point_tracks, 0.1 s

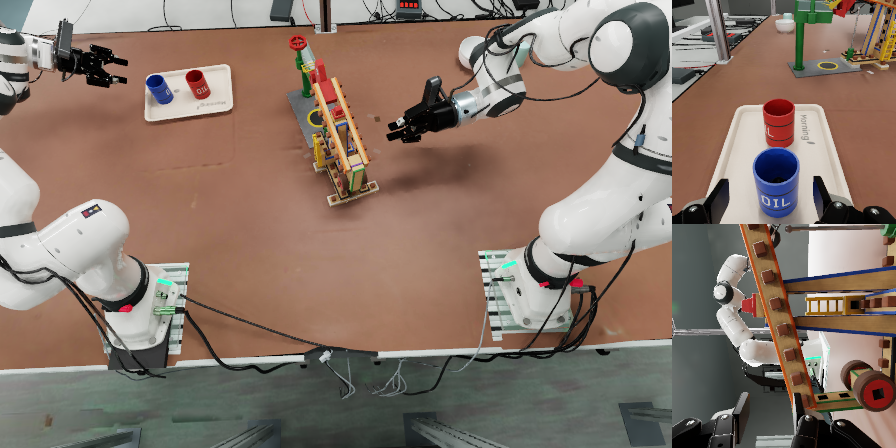R 148 -244 991, -94 32 -13, 2 42 91, 41. L -663 -480 1184, 87 4 50, 17 91 -38, 73. Camera 1030, -1 -39 -92
0: (433.2, 118.9, 1.006)
1: (393.4, 124.2, 0.964)
2: (390.9, 139.1, 1.019)
10: (80.0, 62.1, 1.124)
11: (125.3, 83.2, 1.166)
12: (126.5, 61.1, 1.201)

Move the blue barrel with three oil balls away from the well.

0: (433.3, 118.8, 1.006)
1: (393.4, 124.3, 0.964)
2: (390.9, 139.0, 1.019)
10: (80.2, 61.6, 1.123)
11: (125.3, 83.2, 1.166)
12: (126.7, 61.1, 1.202)
